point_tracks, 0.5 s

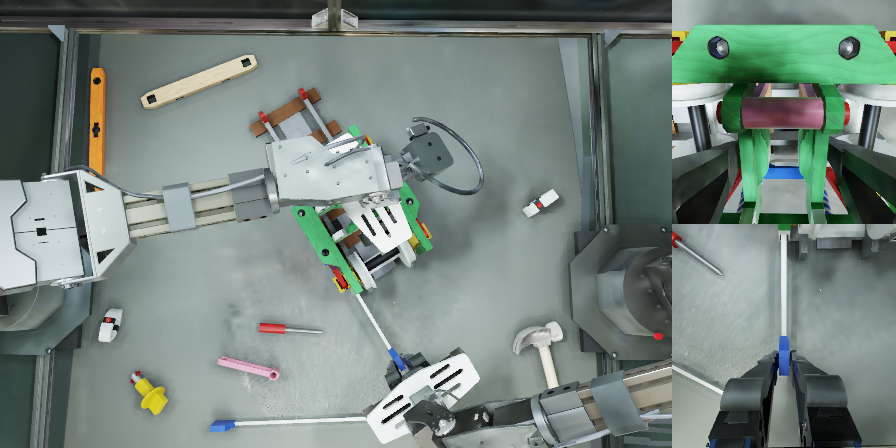R 92 202 773, -14 -9 99, 86 -51 8, 9. L 27 -21 751, -1 12 99, 52 85 -10, 53. Camera 845, 1 -13 -99
0: (425.0, 397.9, 0.655)
1: (391.0, 368.7, 0.772)
2: (407.9, 358.3, 0.775)
10: (359.6, 193.8, 0.632)
11: (369.0, 230.8, 0.748)
12: (341.8, 186.9, 0.755)

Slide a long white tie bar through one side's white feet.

0: (426.4, 400.0, 0.658)
1: (395.7, 369.4, 0.775)
2: (407.3, 362.0, 0.777)
10: (359.1, 192.4, 0.633)
11: (367.2, 227.7, 0.749)
12: (342.4, 188.2, 0.756)
